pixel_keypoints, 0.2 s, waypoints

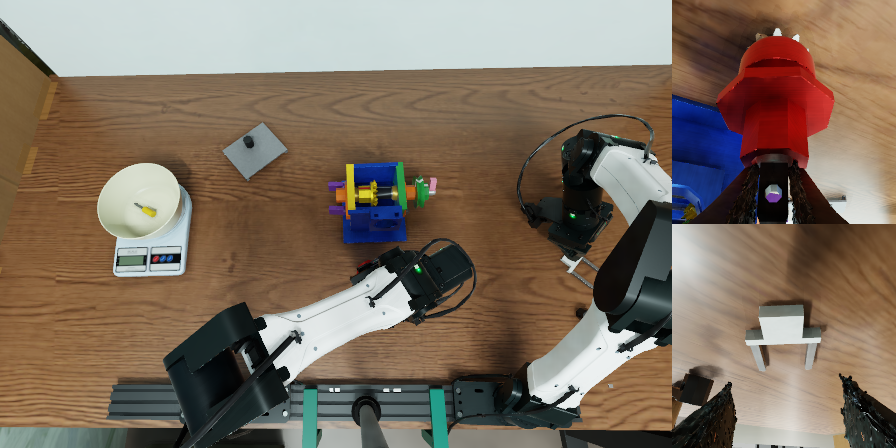R 473 44 750, 39 62 68, 68 -69 24, 48. L 67 86 717, -17 -9 98, -88 46 -11, 11. Camera 799, -4 -34 -94

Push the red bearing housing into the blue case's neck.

R743474500732550500749517499 L558605469536571476543559468
